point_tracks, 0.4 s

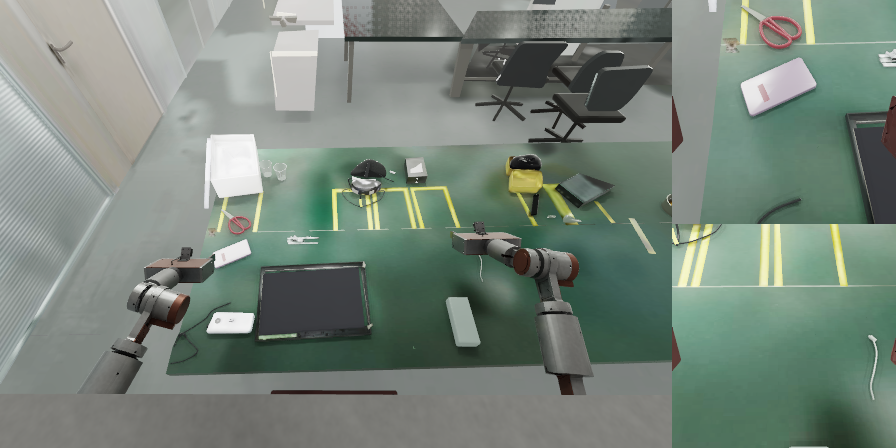R 422 35 937, 1 -17 99, 100 -2 -1, 84. L -441 110 933, -3 -18 98, 100 1 4, 84. Base. Camera 1115, 1 -62 -79
0: (485.7, 243.6, 0.819)
1: (450.9, 235.1, 0.937)
2: (483.3, 234.4, 0.936)
10: (180.2, 270.6, 0.815)
11: (215.1, 258.2, 0.935)
12: (182.1, 258.1, 0.931)
base: (0.000, 0.000, 0.000)

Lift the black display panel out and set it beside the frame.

0: (485.7, 243.5, 0.819)
1: (450.9, 235.1, 0.937)
2: (483.3, 234.4, 0.936)
10: (180.2, 270.7, 0.815)
11: (215.1, 258.3, 0.935)
12: (182.1, 258.2, 0.931)
base: (0.020, -0.004, 0.000)
